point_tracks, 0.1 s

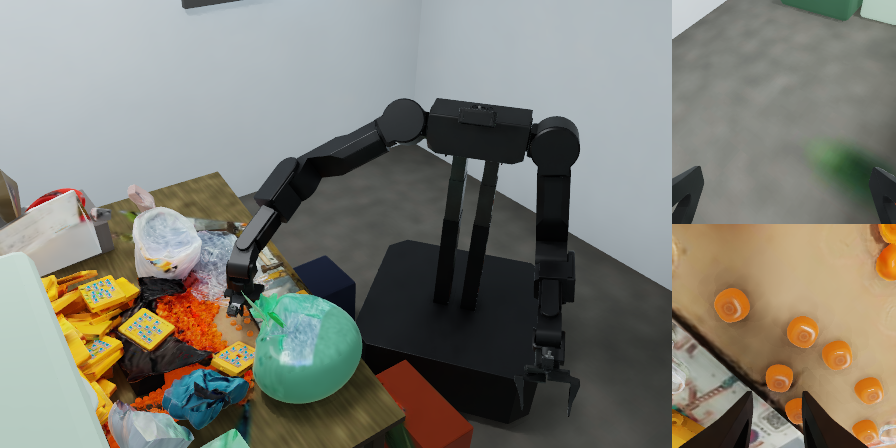R -259 260 1723, 1 82 57, -98 -12 19, 29. L 493 433 1393, -18 91 -37, -94 -5 34, 99. Base. Camera 1222, 0 -83 -56
0: (243.1, 281.4, 1.656)
1: (255.2, 314.3, 1.719)
2: (239.2, 311.8, 1.728)
10: (547.6, 357.3, 1.437)
11: (518.7, 404.2, 1.413)
12: (572.4, 412.0, 1.373)
base: (0.000, 0.000, 0.000)

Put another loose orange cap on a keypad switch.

0: (243.4, 282.9, 1.659)
1: (255.6, 315.7, 1.722)
2: (239.6, 313.3, 1.732)
10: (547.5, 357.3, 1.437)
11: (518.7, 404.2, 1.413)
12: (572.4, 412.0, 1.373)
